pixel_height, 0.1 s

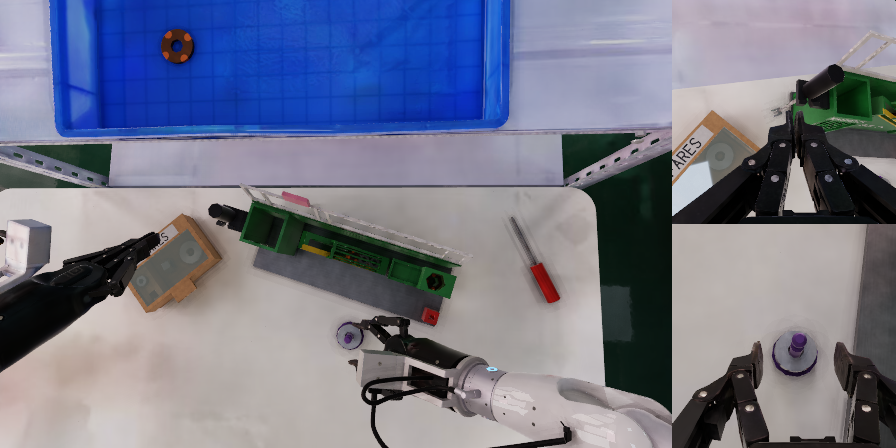R -53 796 -120, -66 74 9, 10 -2 99, 54. L -341 633 46, 42 73 54, 91 -35 -24, 0. Camera 870, -11 99 11, 99 11 0

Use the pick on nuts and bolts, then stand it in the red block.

R370343083510488495492 L160255203498497497500
